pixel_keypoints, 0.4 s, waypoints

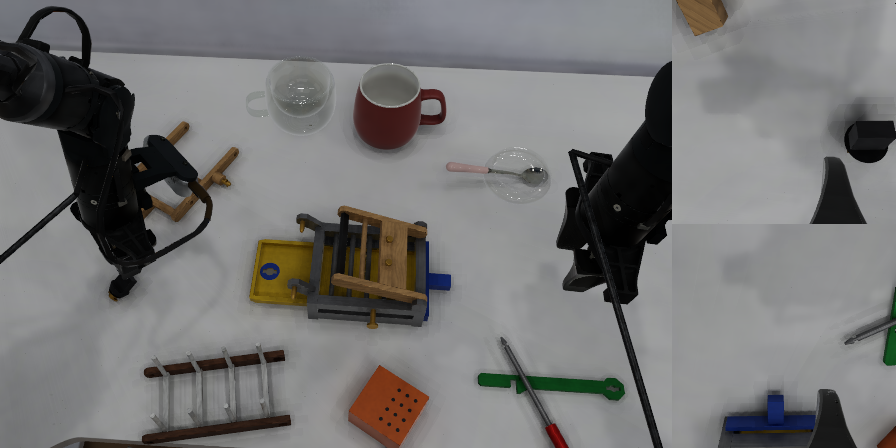R 232 37 615, -10 53 84, -8 84 -54, 40. L -244 34 721, -12 64 76, 64 64 -43, 41. Camera 694, 0 -54 -84

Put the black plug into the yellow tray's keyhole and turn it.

R800452500734515502741602498 L279492555310614551282557551
